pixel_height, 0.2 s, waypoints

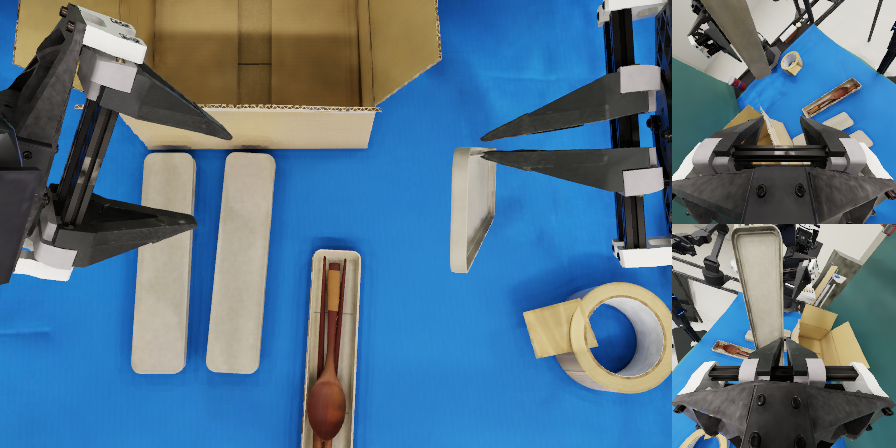R 108 356 127, -94 33 -1, -11 -29 95, 2. L -82 383 114, 81 58 -6, -41 50 -77, 60. Camera 681, 2 98 21, 100 -2 0

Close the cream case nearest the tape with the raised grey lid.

R454130319487508514498 L205161317486490486501
